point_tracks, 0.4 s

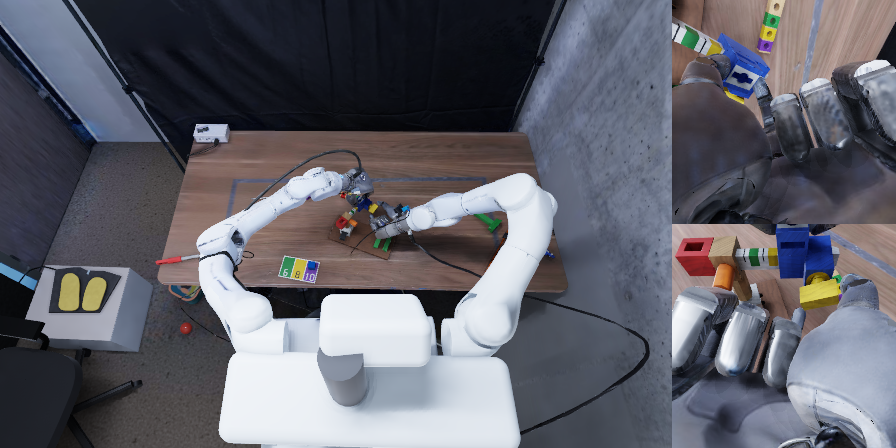R 143 -51 1411, -57 -61 55, 43 -79 -43, 47, tips -57 -136 240, -52 -193 241, -25 -147 137, -3 -149 133, 15 -155 126. L 83 -85 1391, -17 29 94, 67 -67 33, 25, tips -71 149 226, -72 185 227, -35 153 129, -16 156 127, 5 164 120. Camera 1321, -2 -48 -88
0: (396.3, 230.3, 1.345)
1: (370.6, 217.5, 1.426)
2: (379.2, 202.6, 1.396)
3: (-0.057, -0.136, 0.240)
4: (-0.052, -0.193, 0.241)
5: (-0.025, -0.147, 0.137)
6: (-0.003, -0.149, 0.133)
7: (0.015, -0.155, 0.126)
10: (367.2, 187.9, 1.278)
11: (363.0, 196.5, 1.399)
12: (354.9, 204.6, 1.384)
13: (-0.071, 0.149, 0.226)
14: (-0.072, 0.185, 0.227)
15: (-0.035, 0.153, 0.129)
16: (-0.016, 0.156, 0.127)
17: (0.005, 0.164, 0.120)

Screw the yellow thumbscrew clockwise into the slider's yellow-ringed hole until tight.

0: (394.4, 233.2, 1.349)
1: (370.9, 217.8, 1.432)
2: (377.3, 203.9, 1.386)
3: (-0.057, -0.137, 0.240)
10: (368.2, 188.1, 1.278)
11: (361.8, 199.0, 1.394)
12: (358.2, 202.6, 1.387)
